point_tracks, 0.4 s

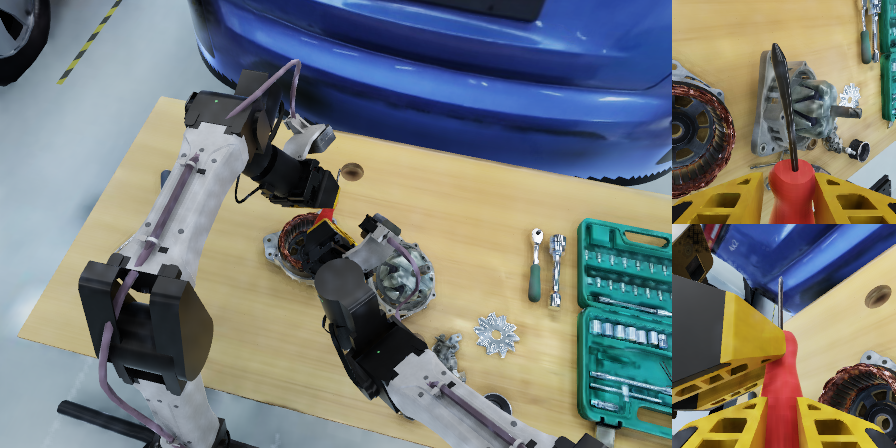R -10 7 683, -18 -71 68, 65 43 63, 13. L -18 -36 703, 62 37 69, 73 4 -68, 24. Camera 824, 0 -48 -88
0: (344.7, 292.6, 0.601)
1: (322.1, 224.1, 0.673)
2: (336.2, 233.2, 0.693)
10: (269.4, 166.5, 0.620)
11: (334.8, 201.4, 0.688)
12: (315.1, 201.1, 0.718)

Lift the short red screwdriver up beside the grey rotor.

0: (343.7, 297.2, 0.608)
1: (321.9, 232.4, 0.685)
2: (330.6, 237.7, 0.697)
10: (270.3, 167.5, 0.621)
11: (330.6, 202.8, 0.695)
12: (321.6, 202.8, 0.709)
